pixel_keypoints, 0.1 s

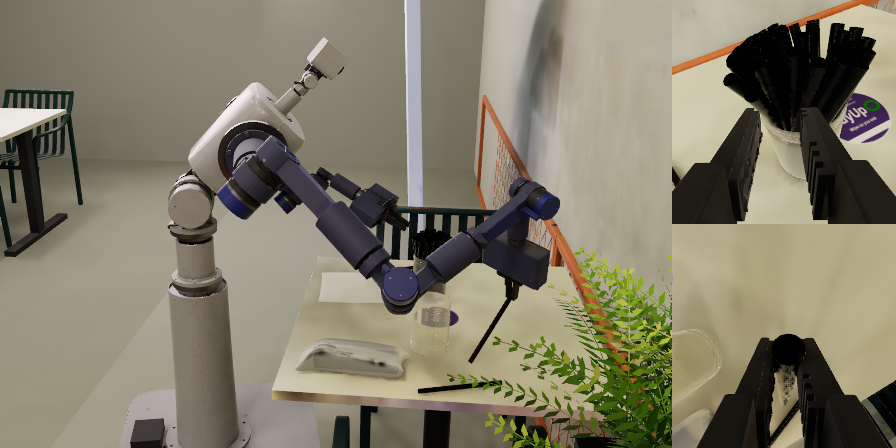R 406 160 1656, 7 82 57, 66 39 -64, 9. L 195 3 2061, 80 54 -26, -52 43 -74, 17. Base. Camera 912, 0 -94 -34

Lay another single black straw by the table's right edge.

R673587509666648501673656502 L533468500565504502569498498 B500500500
